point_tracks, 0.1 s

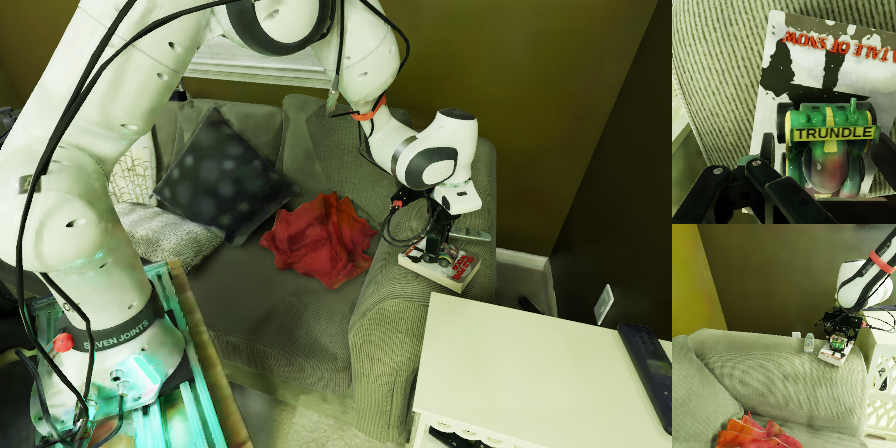R 250 65 897, 6 79 61, 52 -55 65, 73. Camera 565, -2 -81 -58
0: (444.2, 210.7, 0.823)
1: (431.9, 262.2, 0.866)
2: (444.6, 239.5, 0.927)

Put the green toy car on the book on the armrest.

0: (444.1, 209.3, 0.821)
1: (430.8, 263.1, 0.859)
2: (445.2, 236.6, 0.930)
